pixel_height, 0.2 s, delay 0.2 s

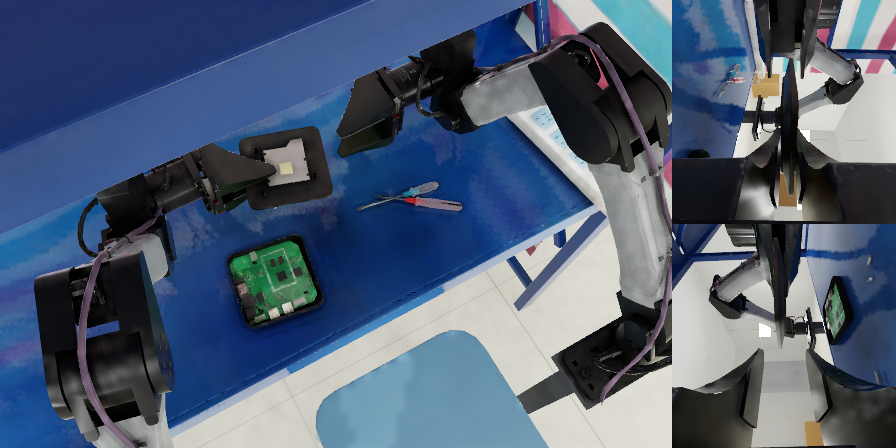R 12 721 459, -88 0 -47, 2 100 -2, 43. L -94 718 405, 88 1 47, 0 -100 2, 12. Camera 841, 0 91 42, 100 0 0

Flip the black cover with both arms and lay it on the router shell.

R331142121501501500501 L265172123500500500488
